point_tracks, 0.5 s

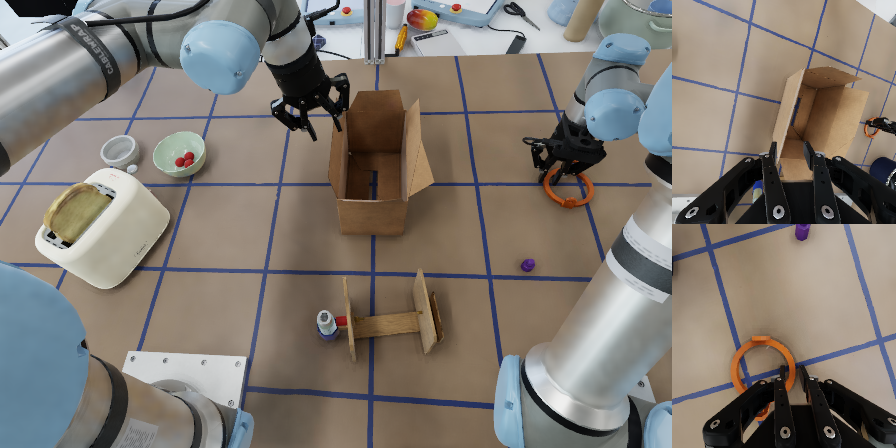R 501 -108 886, 4 61 79, -94 -25 23, 26. L -20 -175 697, 29 46 84, 94 -31 -15, 45. Camera 775, -8 -49 -87
0: (572.4, 137.8, 0.791)
1: (559.4, 180.1, 0.881)
2: (538.5, 175.8, 0.892)
10: (301.3, 78.1, 0.596)
11: (341.7, 123.0, 0.692)
12: (309.2, 135.3, 0.702)

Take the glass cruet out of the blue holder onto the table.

0: (571.9, 138.9, 0.793)
1: (558.8, 181.1, 0.883)
2: (538.1, 176.8, 0.894)
10: (301.2, 97.0, 0.577)
11: (340.4, 138.3, 0.677)
12: (308.5, 154.4, 0.680)
